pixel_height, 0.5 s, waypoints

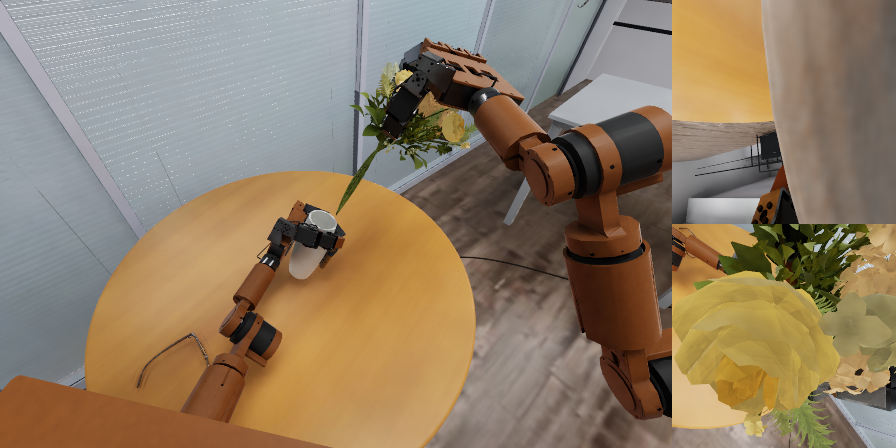R 106 297 529, -44 89 -10, -62 -38 -69, 11, tips -136 -58 125, -184 -127 99, -90 -98 95, -59 -113 81. L 6 579 512, 87 26 -41, 9 75 66, 0, tips -133 69 119, -108 78 103, -78 97 101, -56 122 98. Base. Head 12 46. Camera 738, -1 71 71, 100 2 0

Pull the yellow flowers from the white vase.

R401133440500500499489i500500500r500500501 L334245191501517496500i500500500m500500500r500500500 B500500500 E500500
